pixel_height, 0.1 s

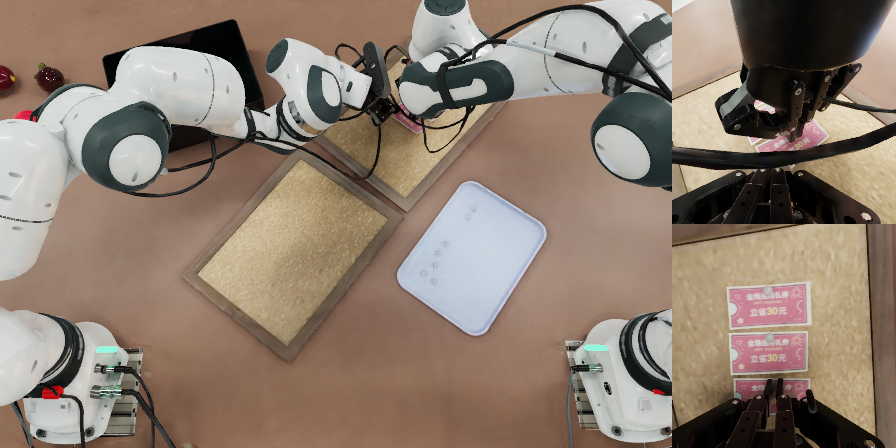R 170 1018 638, 0 100 1, 67 1 -74, 9. L 123 1017 651, 70 70 12, 17 0 -99, 0. Camera 1038, -1 94 34, 100 1 0

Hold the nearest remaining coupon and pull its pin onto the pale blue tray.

R415113028499499499491 L394110018499500501500
